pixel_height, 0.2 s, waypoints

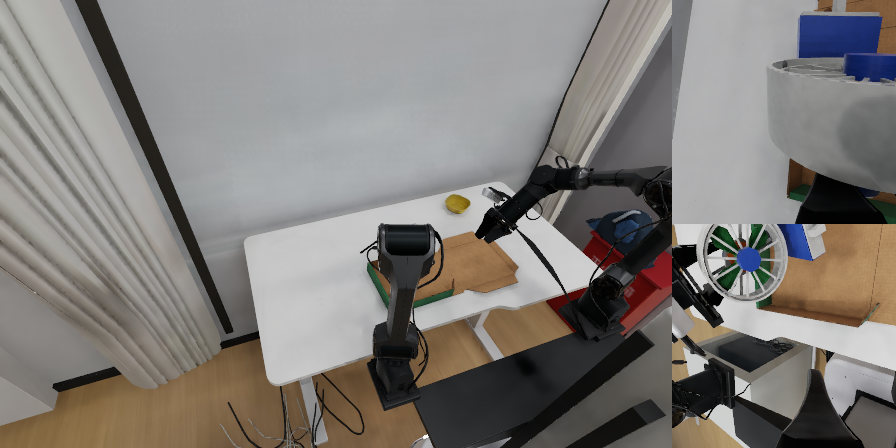R 431 723 707, -60 77 -21, 74 63 24, 46. L 202 810 708, 30 76 57, 40 45 -80, 34. Camera 961, 0 69 73, 100 1 0

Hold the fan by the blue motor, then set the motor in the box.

R484236239500500500499 L428254158489513470486
